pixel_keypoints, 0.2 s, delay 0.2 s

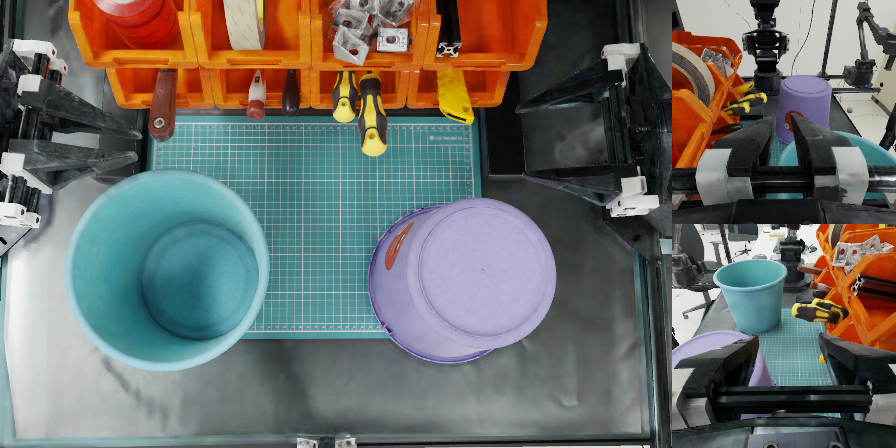R 188 -80 554, -98 7 17, -4 -98 18, 60. L -185 -69 507, 99 9 7, -7 97 -21, 15. Camera 782, 2 -18 -98

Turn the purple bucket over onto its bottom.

R873385480753491514734370514 L166388457314452492320418485
